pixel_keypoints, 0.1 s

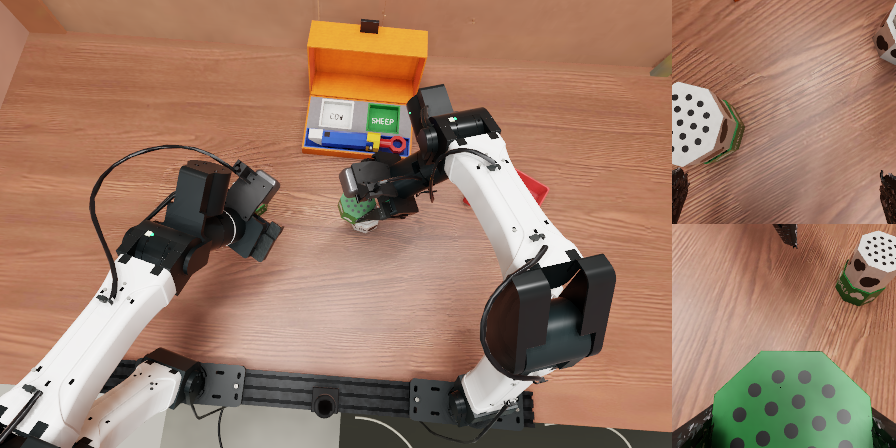R 37 -36 698, -70 34 63, -28 -94 20, 56. L -136 -14 720, 34 -17 93, 81 56 -19, 90. Camera 814, 1 -32 -95

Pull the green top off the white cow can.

R555482551517556547502505552 L377501465447500466395448466
